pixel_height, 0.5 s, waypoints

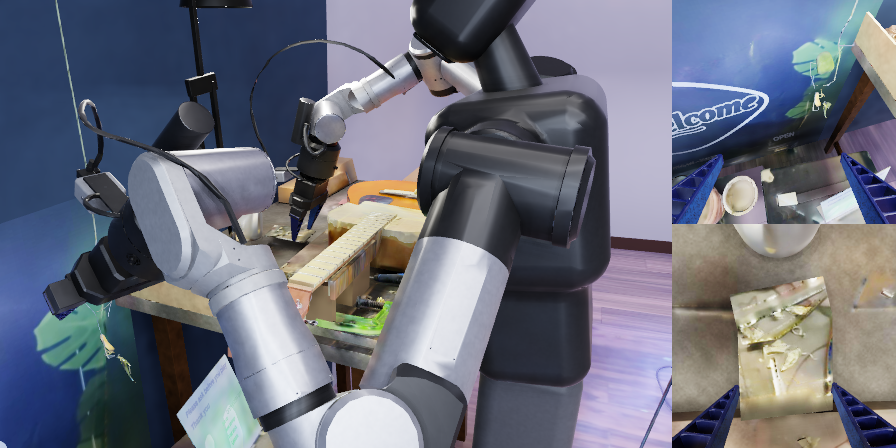R -83 463 1231, -29 94 15, 40 -2 91, 78. L -289 317 609, -62 61 49, 63 2 78, 103. Camera 502, 0 34 94, 100 0 0

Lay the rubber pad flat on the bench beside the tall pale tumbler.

R299231040499500501479
